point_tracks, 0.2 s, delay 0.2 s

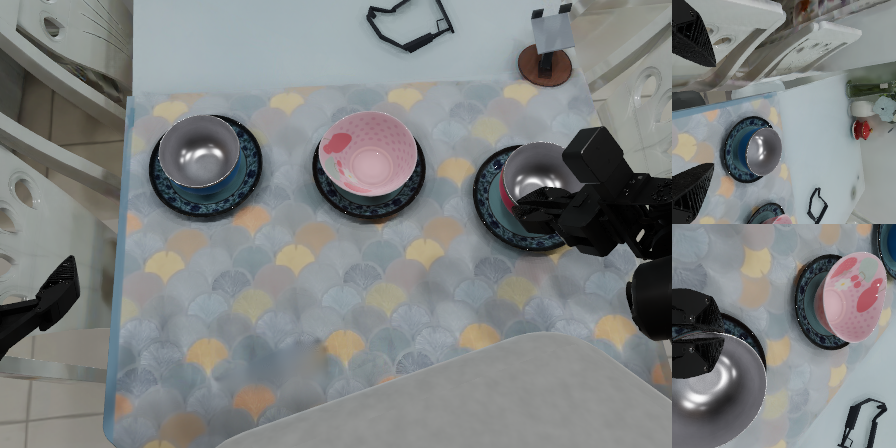R 262 -23 842, -40 -10 91, 64 -74 20, 5. L -338 25 665, 13 -56 82, 98 17 -4, 92. Camera 870, 0 -34 -94
0: (586.8, 215.2, 0.733)
1: (515.4, 214.0, 0.839)
2: (525.4, 201.3, 0.844)
10: (-34.0, 320.7, 0.566)
11: (83.4, 255.3, 0.662)
12: (-13.0, 237.9, 0.667)

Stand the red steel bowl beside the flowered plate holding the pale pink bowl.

0: (588.0, 213.2, 0.730)
1: (517.5, 210.4, 0.838)
2: (525.8, 200.0, 0.841)
